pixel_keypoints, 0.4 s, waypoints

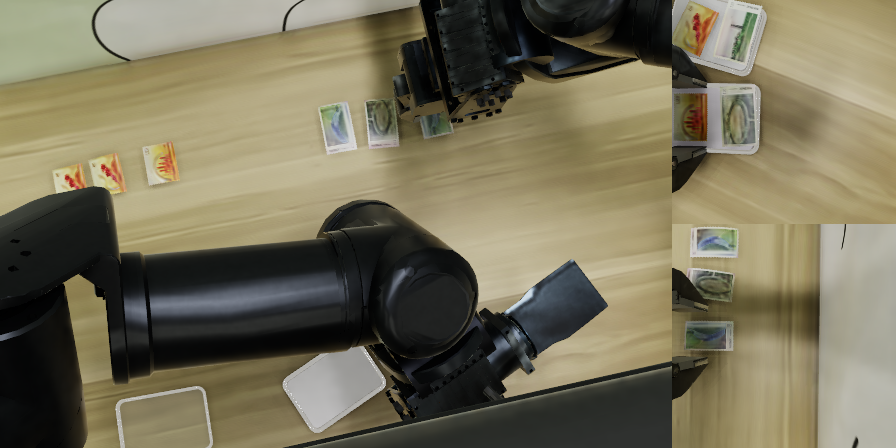R 94 -115 889, -2 12 99, 98 -20 4, 38. L 91 143 869, 0 18 98, 56 82 -15, 49. Camera 897, 0 -18 -98

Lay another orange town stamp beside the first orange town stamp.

R619263500572325500628309500 L615729499614767500584700497
